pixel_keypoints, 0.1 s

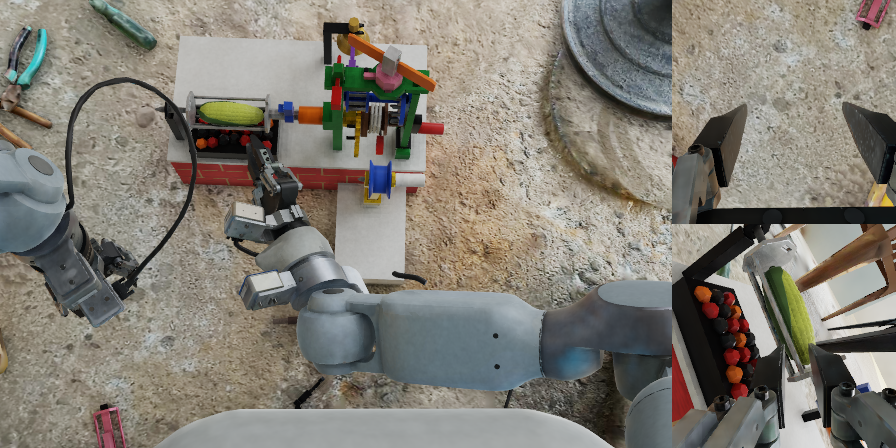R -115 -108 1041, -38 -81 44, 35 -57 -74, 17. L -294 97 996, 6 40 91, -80 57 -19, 63. Camera 1201, 0 -26 -97

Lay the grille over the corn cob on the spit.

R451488502418395501421373503 L239604515244677513302624512
